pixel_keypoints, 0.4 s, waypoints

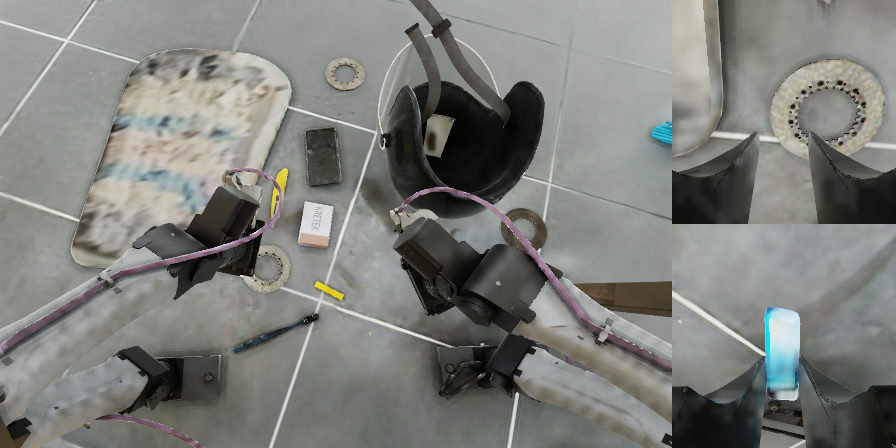R 163 122 624, -10 8 99, 90 -41 12, 22. L -181 67 690, 8 -5 100, 98 20 -6, 36. Camera 728, 2 -30 -95

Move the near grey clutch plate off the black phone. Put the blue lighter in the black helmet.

R640581421599574439608567435 L377563469419549474388538474
